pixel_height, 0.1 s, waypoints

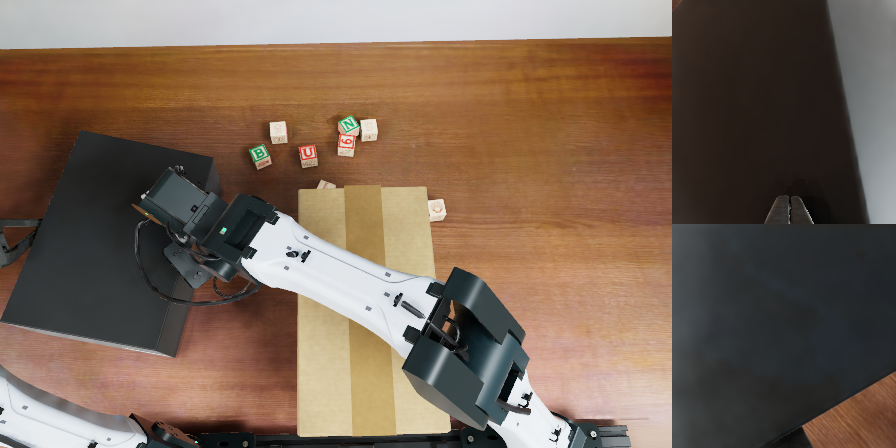R -206 669 209, -47 87 18, 66 21 73, 0. L -433 650 240, 62 52 58, 74 -64 -22, 0. Camera 785, 0 94 35, 100 0 0

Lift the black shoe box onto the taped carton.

R184248146502497509500 L052217149502501492500
